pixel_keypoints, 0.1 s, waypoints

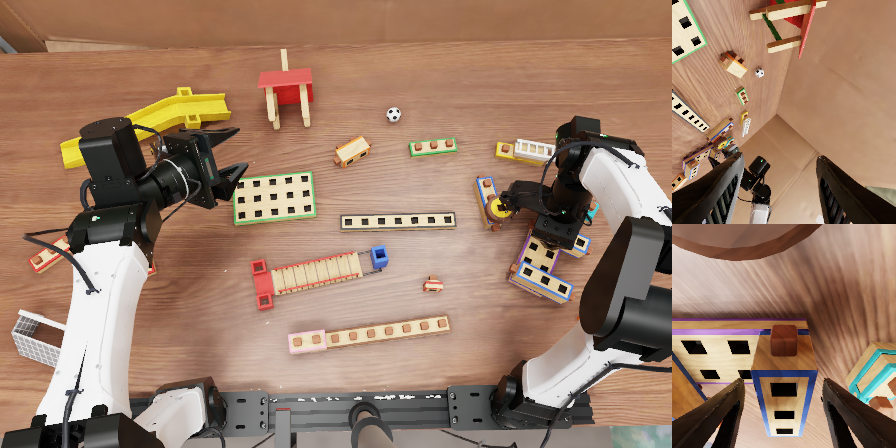R 400 15 861, 23 44 87, 48 -83 30, 53. L -149 -110 700, 63 -47 62, -15 -86 -49, 53. Camera 872, -1 -34 -94

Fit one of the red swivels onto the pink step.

R733456477713534478727480480 L332439500394351499407425501
